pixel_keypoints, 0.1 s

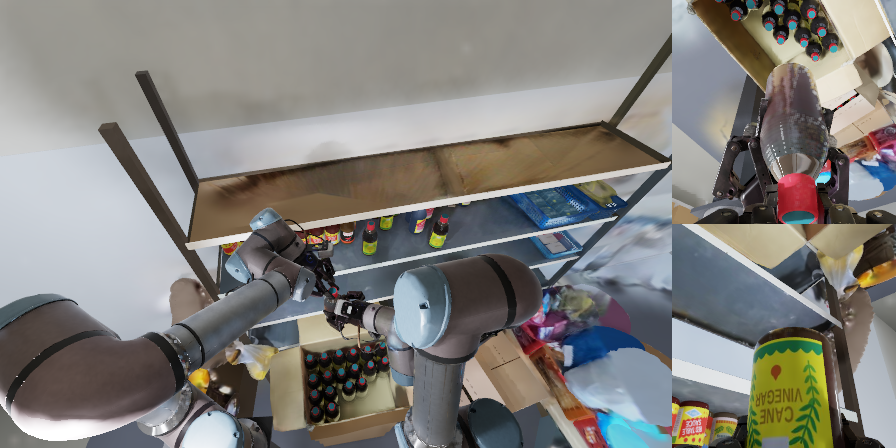R -14 269 959, -66 2 75, -59 60 -54, 60. L -10 206 886, 60 71 36, 43 -67 60, 29. Camera 992, -2 -68 -73

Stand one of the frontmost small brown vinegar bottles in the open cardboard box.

R522632500505604508486640492 L472562500498597490495605510
